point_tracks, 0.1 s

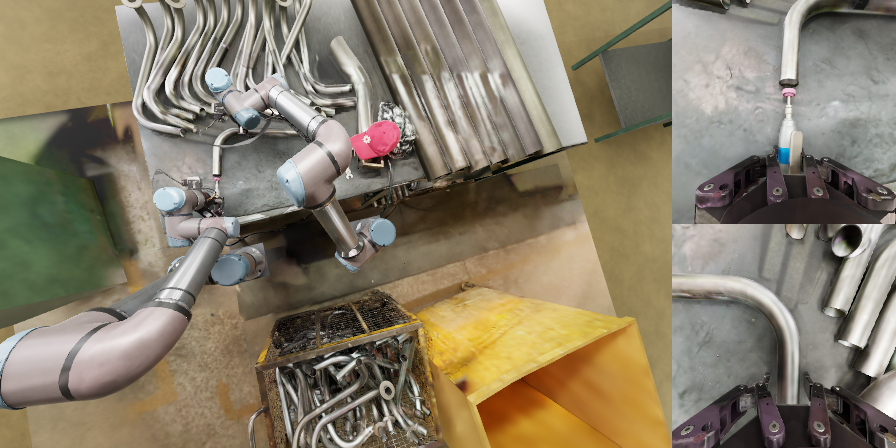R -422 -450 955, -11 8 99, -3 -100 8, 52. L -554 -106 918, -11 -9 99, 99 -5 11, 32. Camera 992, 11 -8 -99
0: (239.1, 115.3, 0.836)
1: (248.4, 138.0, 0.952)
2: (248.4, 123.6, 0.958)
10: (202.1, 200.6, 0.799)
11: (222.5, 201.1, 0.921)
12: (210.5, 201.4, 0.915)

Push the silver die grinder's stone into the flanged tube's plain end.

0: (239.7, 115.8, 0.840)
1: (248.9, 138.4, 0.956)
2: (248.9, 124.1, 0.962)
10: (202.3, 200.0, 0.801)
11: (218.9, 200.6, 0.920)
12: (214.3, 200.7, 0.918)
